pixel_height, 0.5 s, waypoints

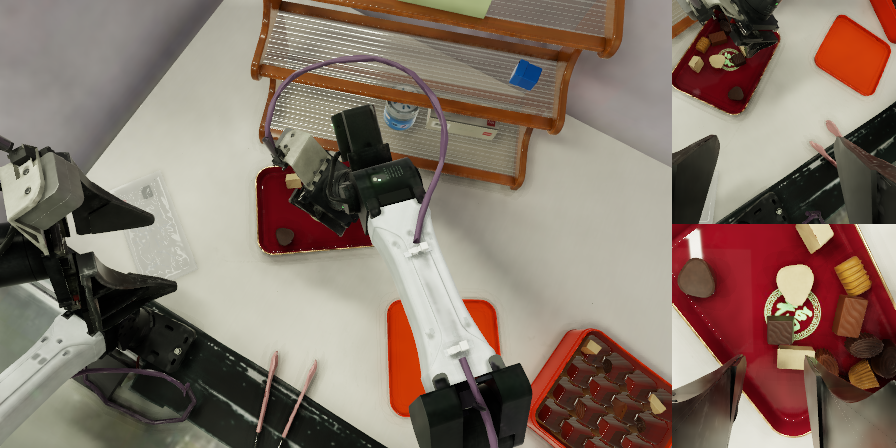R -10 683 222, -48 84 24, 46 1 89, 43. L -193 442 96, 84 44 33, 46 -24 -86, 86. Camera 761, 0 96 27, 100 0 0

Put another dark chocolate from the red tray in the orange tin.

R328205066501499498499
